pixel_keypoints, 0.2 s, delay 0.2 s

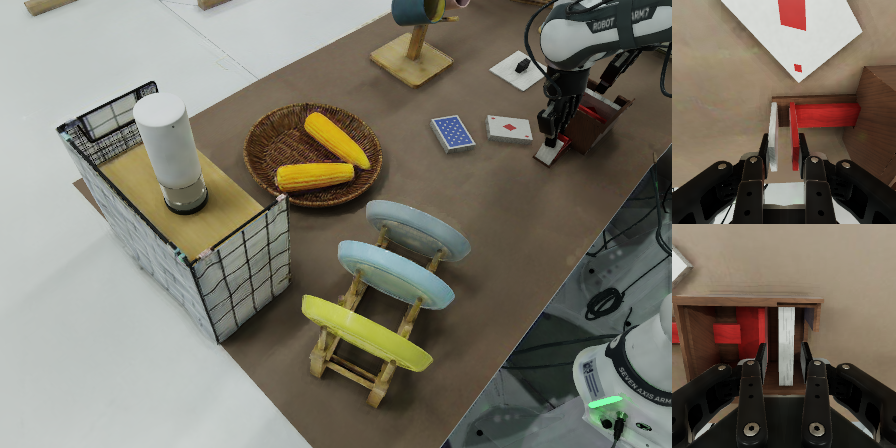R 599 -310 1029, -10 52 85, 70 -57 43, 35. L 463 -182 981, 15 73 67, 74 -53 42, 28. Camera 732, 7 -57 -82

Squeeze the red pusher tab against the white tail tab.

R819222436773294455779271450 L731289513733351524709383500
